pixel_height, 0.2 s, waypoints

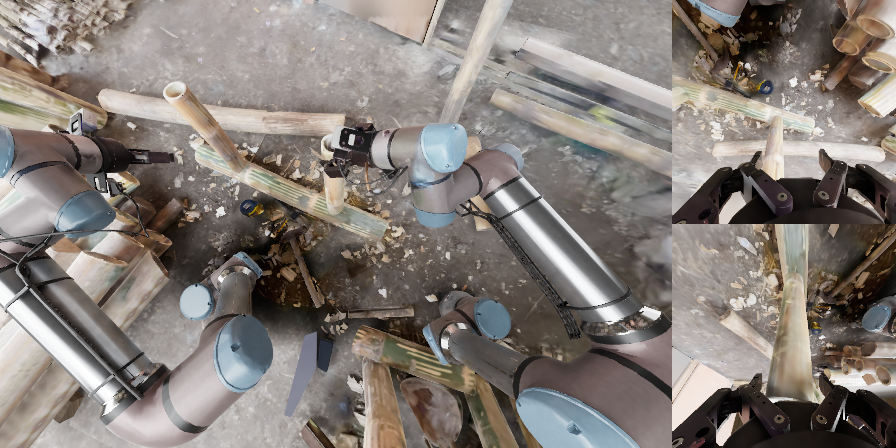R -22 522 334, -64 65 41, -54 -1 -84, 88. L -506 549 339, 6 86 50, -100 2 8, 88. Camera 969, -2 97 25, 100 2 0

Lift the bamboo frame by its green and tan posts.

R331150446500500500500 L155112485522514499500
